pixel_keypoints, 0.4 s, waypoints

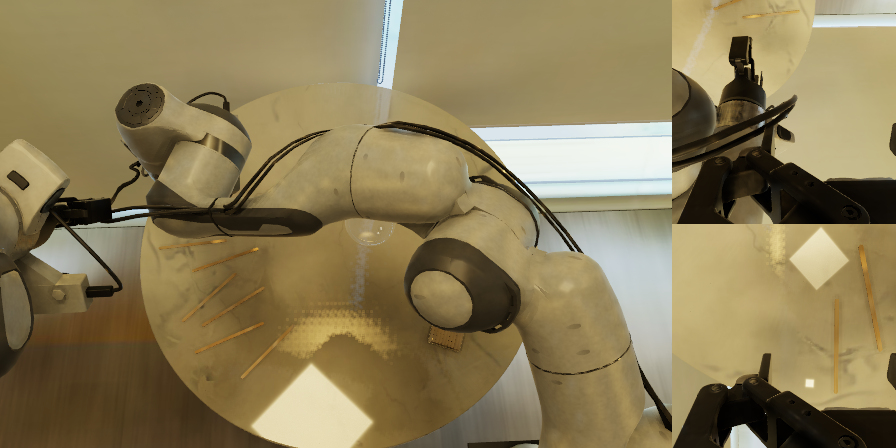R -250 -38 1104, 2 34 94, 7 94 -34, 87. L -353 -21 786, -2 -11 99, -100 4 -2, 87. Camera 1117, 0 -42 -91

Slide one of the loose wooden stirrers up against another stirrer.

R333458548349466543350540537 L188490500190479500276474500
